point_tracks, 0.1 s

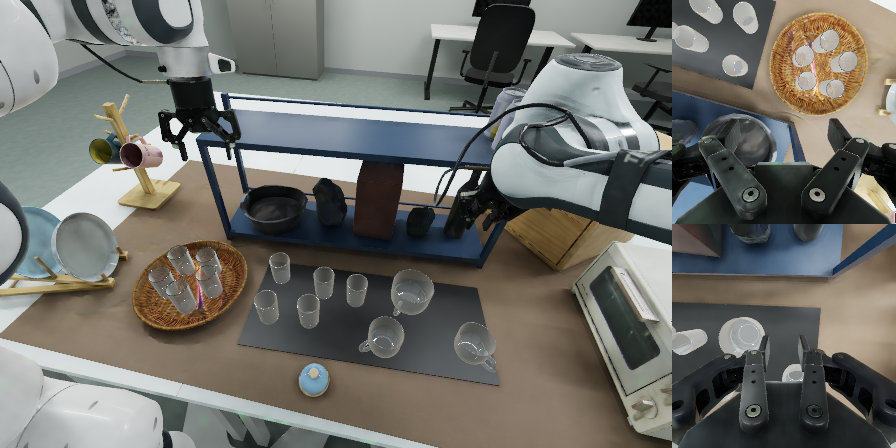R 303 0 643, -1 58 81, 99 10 -6, 34. L -281 -141 661, -2 83 55, -99 7 -15, 88. Camera 700, 2 -73 -68
0: (503.7, 185.4, 0.546)
1: (464.9, 222.8, 0.645)
2: (490.5, 225.3, 0.642)
10: (195.2, 102.1, 0.594)
11: (182.0, 160.9, 0.652)
12: (233.5, 158.8, 0.669)

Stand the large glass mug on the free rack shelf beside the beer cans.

0: (484.1, 206.2, 0.553)
1: (448.1, 236.7, 0.656)
2: (473.2, 238.3, 0.655)
